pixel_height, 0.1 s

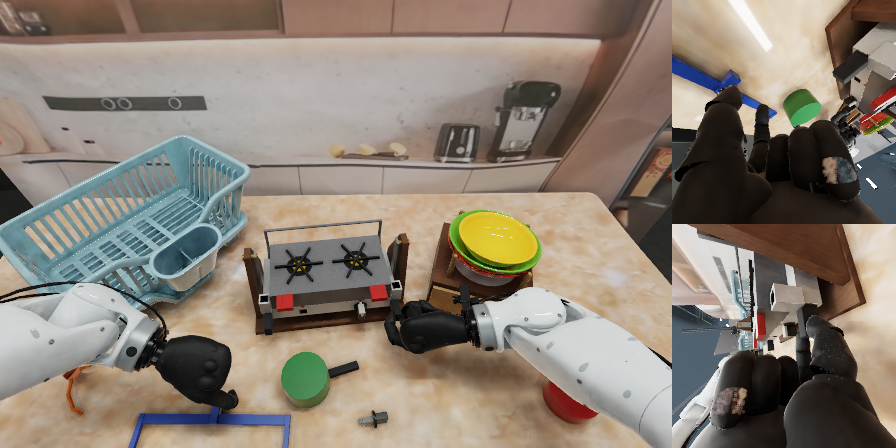R 113 636 372, -33 69 65, 94 18 30, 14, tips 1 -140 181, -4 -159 181, -10 -140 106, 3 -137 95, 18 -130 87. L -204 636 227, 0 99 -16, 100 0 -1, 29, tips -7 134 182, -4 174 179, -15 141 92, 4 140 85, 17 139 82. Camera 692, -1 71 70, 100 1 0

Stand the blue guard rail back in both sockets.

R396316057500500500486t500500500 L215395054494500500498
